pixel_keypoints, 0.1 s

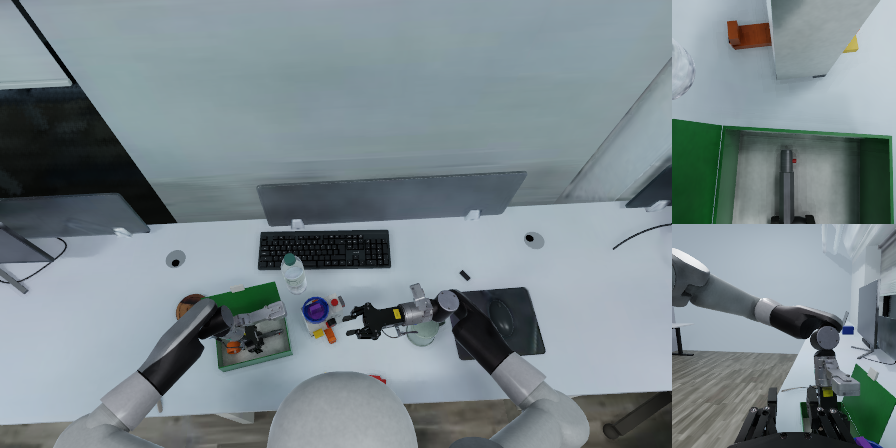R 36 246 993, -95 11 -29, -25 -82 51, 28. L -234 346 1230, 28 40 87, 32 81 -48, 24. Camera 1252, -2 -50 -87

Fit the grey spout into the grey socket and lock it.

R559638500518663502512639498 L398658474420674480418664471
